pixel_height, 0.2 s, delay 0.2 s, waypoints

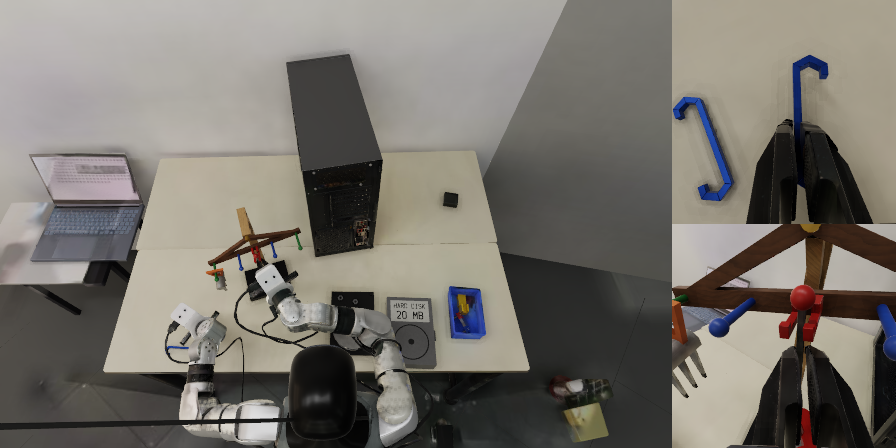R -206 868 431, -53 9 84, 83 -10 54, 4. L -440 1102 359, -61 71 35, 49 0 87, 4. Camera 1147, -2 85 53, 100 3 0

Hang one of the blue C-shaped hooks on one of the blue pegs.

R261264273498500504496 L193324045500501501496
